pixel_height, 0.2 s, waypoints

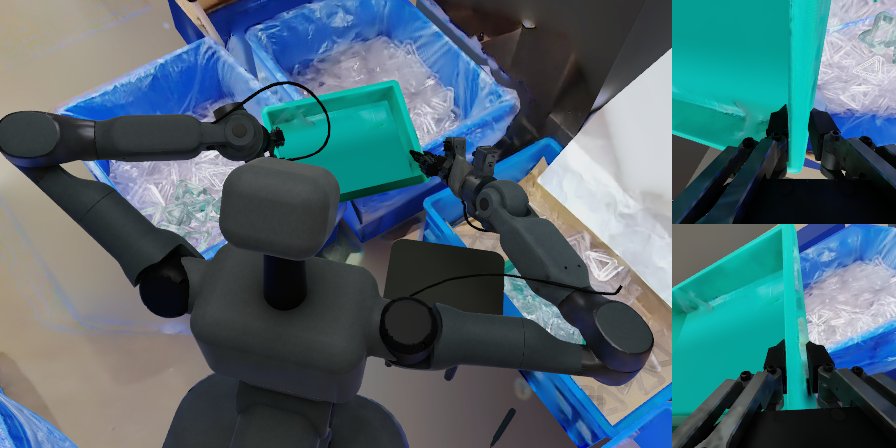R 189 1144 938, -50 40 77, 85 38 36, 17. L -142 1118 940, 14 79 59, -93 31 -18, 17. Camera 1720, 0 84 54, 100 0 0

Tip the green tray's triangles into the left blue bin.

R426163570499504499483 L284152594498504501483
